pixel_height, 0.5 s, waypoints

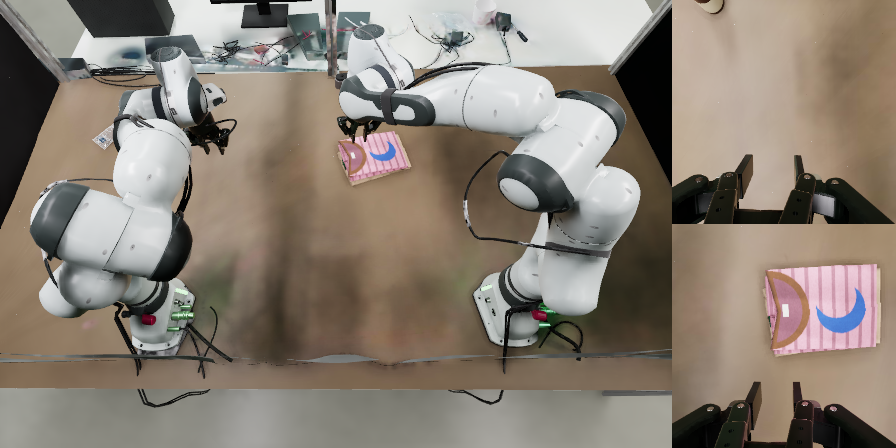R 54 862 706, -2 100 -2, 99 2 17, 32. L -397 891 687, -1 100 0, 100 1 -7, 43. Camera 1099, -2 90 43, 100 2 0

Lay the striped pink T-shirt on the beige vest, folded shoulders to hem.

R359135238503498499499 L215150208500500500499
